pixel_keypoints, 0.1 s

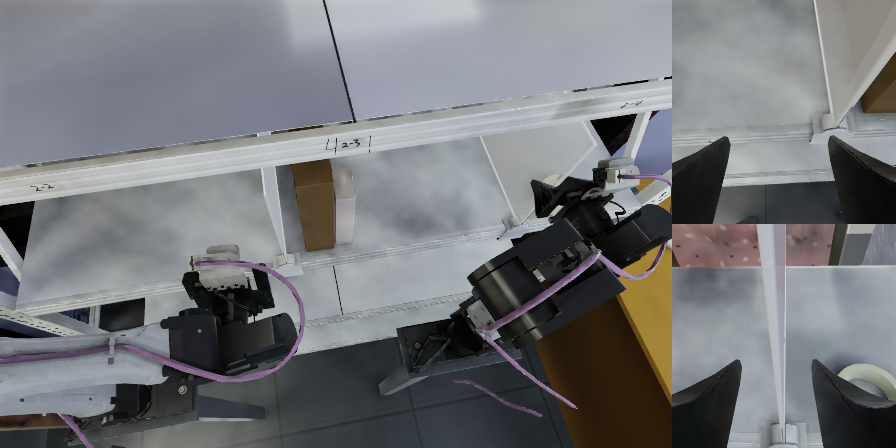R 410 -82 754, -19 -85 49, 98 -16 10, 54. L -174 87 699, -12 -70 70, 99 -11 6, 74. Camera 808, 0 -44 -90

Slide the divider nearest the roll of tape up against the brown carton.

R745518499699440501731432499 L399663500428568500378578500
